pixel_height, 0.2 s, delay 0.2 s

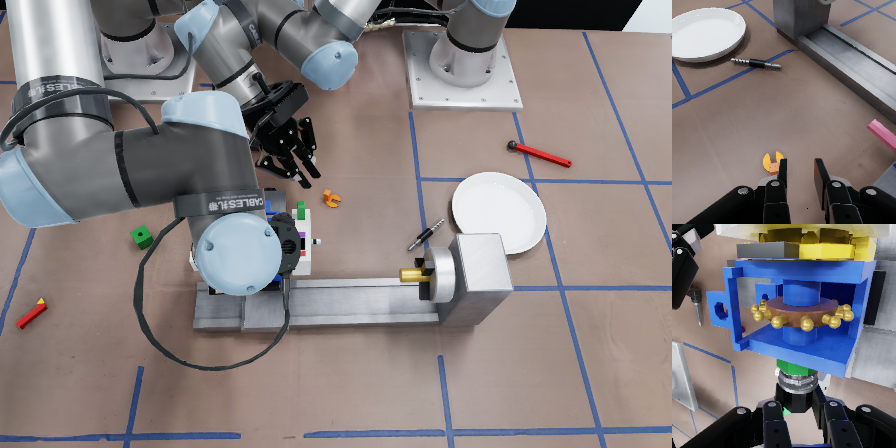R -152 656 331, -28 84 46, 4 49 -87, 27. L -10 706 494, 56 73 -40, -58 0 -82, 25. Camera 792, 5 87 49, 100 -5 0

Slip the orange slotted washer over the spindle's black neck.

R215243137500500500473 L310176074500489501499
